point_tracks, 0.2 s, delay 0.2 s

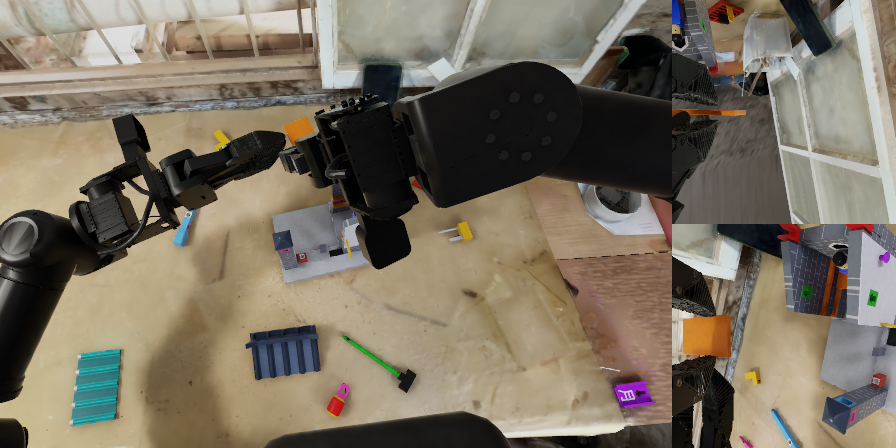R -39 -112 551, -29 -22 93, -89 42 -18, 38. L -83 -120 558, 89 -43 17, 7 -24 -97, 15. Camera 718, 0 -40 -91
0: (332.3, 150.6, 0.439)
1: (327.2, 140.2, 0.556)
2: (291.7, 155.2, 0.546)
10: (203.6, 175.9, 0.538)
11: (279.1, 137.6, 0.541)
12: (281.0, 148.3, 0.575)

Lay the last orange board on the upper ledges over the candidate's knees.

0: (332.5, 150.5, 0.439)
1: (323.0, 141.9, 0.555)
2: (296.2, 153.2, 0.547)
10: (214.7, 171.1, 0.541)
11: (290.0, 133.7, 0.545)
12: (291.0, 144.0, 0.577)
